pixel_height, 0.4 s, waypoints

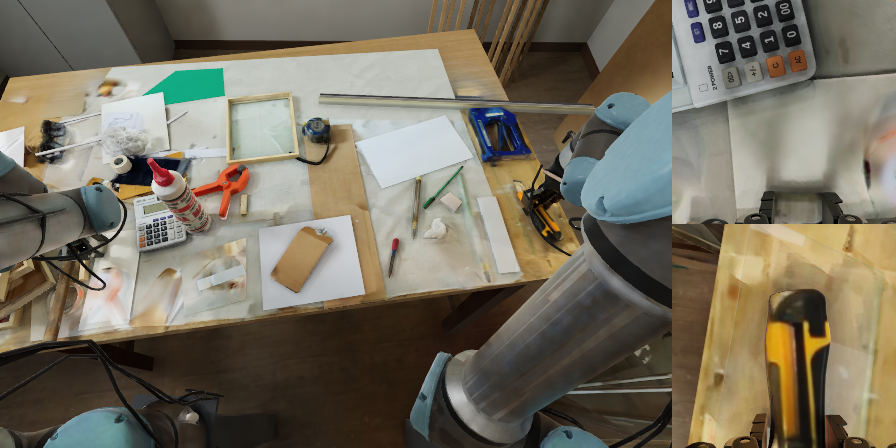R 463 749 431, 0 100 0, -96 0 -29, 42. L -560 748 337, 0 100 0, 3 0 -100, 35. Camera 766, -2 89 46, 100 2 0

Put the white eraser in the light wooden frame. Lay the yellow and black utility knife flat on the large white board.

R539198050500501500460 L094237050500500500465
